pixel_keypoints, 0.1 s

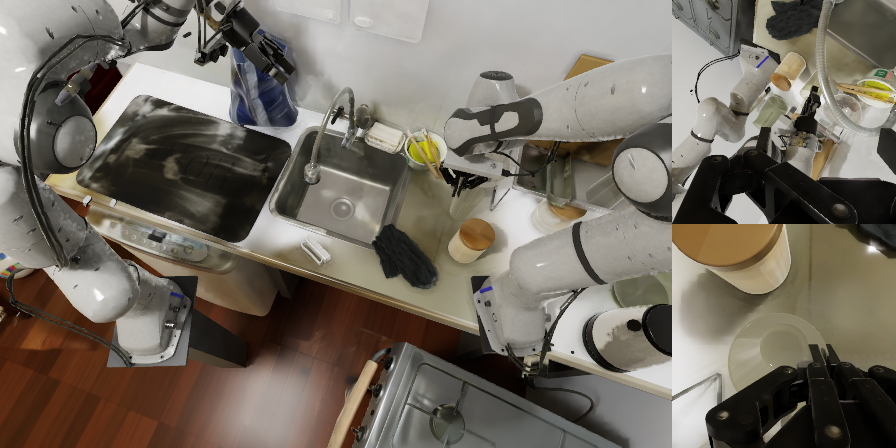R 337 -88 1098, -3 68 74, -94 -26 21, 7. L -105 -332 893, 71 62 34, 8 -55 83, 89. Camera 1070, 0 -41 -91

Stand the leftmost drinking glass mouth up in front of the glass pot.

R630404507621456508615453506 L385242519439281492415319527
